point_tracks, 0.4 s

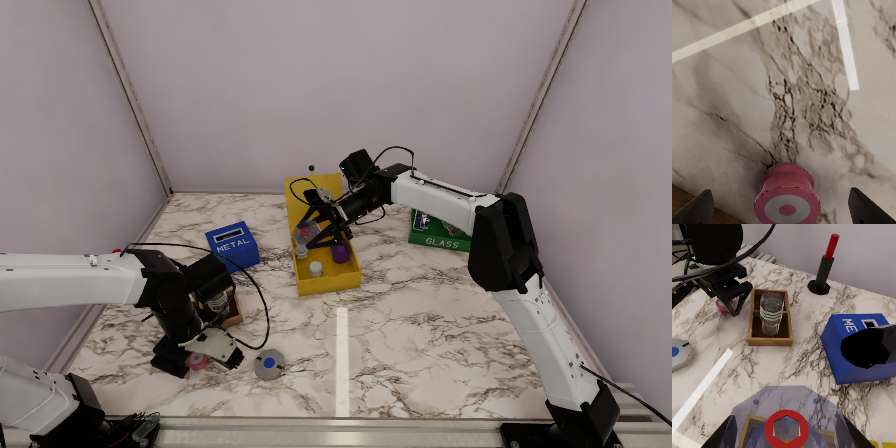R -65 24 704, -86 50 4, -37 -69 62, 61. L -275 264 630, -2 76 65, -34 60 -72, 81. Camera 643, 2 -76 -65
0: (353.2, 207.8, 0.699)
1: (312.7, 248.3, 0.679)
2: (301.3, 222.5, 0.729)
10: (181.0, 321.9, 0.553)
11: (181.5, 379.7, 0.594)
12: (214.6, 333.8, 0.667)

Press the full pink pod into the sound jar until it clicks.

0: (359.0, 211.9, 0.681)
1: (314.9, 247.1, 0.670)
2: (312.3, 239.0, 0.705)
10: (179.9, 323.6, 0.552)
11: (187.3, 370.9, 0.608)
12: (207.3, 344.0, 0.651)
